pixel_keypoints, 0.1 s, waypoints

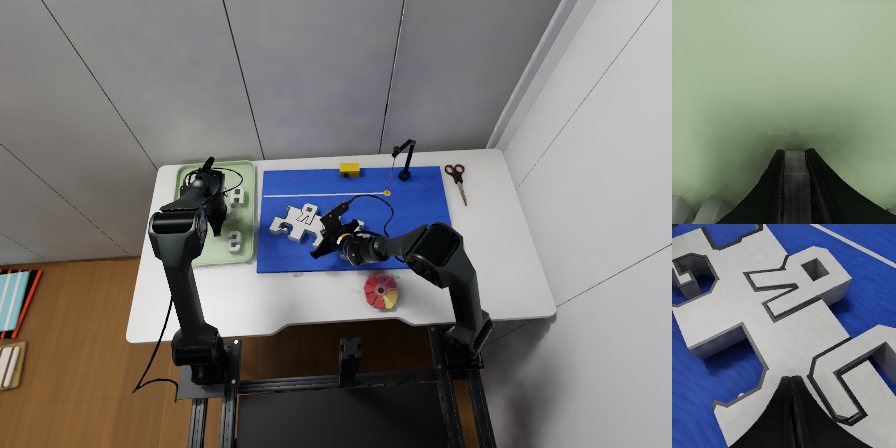R -36 28 1125, -47 -17 87, 76 -57 30, 0. L -368 -6 1167, -20 48 85, -20 -87 44, 11. Camera 1057, 0 -47 -88

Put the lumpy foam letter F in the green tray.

R510534511489528513494522513 L380471508381498505382507508
